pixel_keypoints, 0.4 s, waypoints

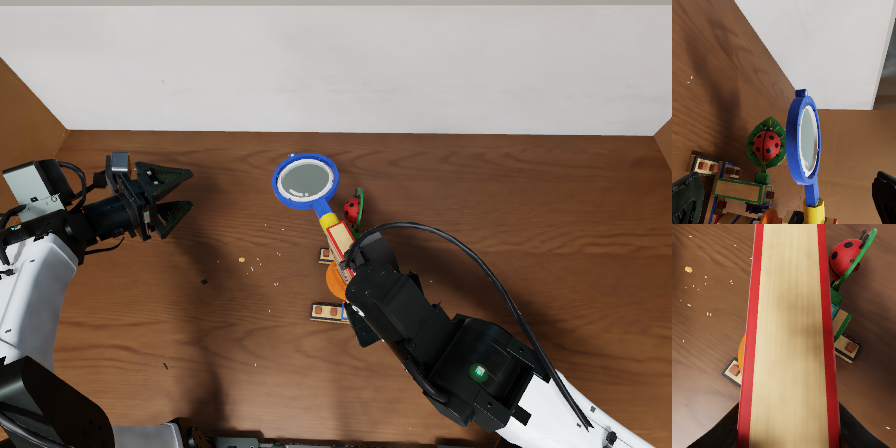R 44 93 548, -27 -21 94, 90 -40 17, 31. L -253 -56 611, 72 -40 57, 30 -56 -77, 79. Camera 754, -2 -49 -87

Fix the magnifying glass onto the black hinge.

R536661490515597504528594490 L273492500350419497351478503
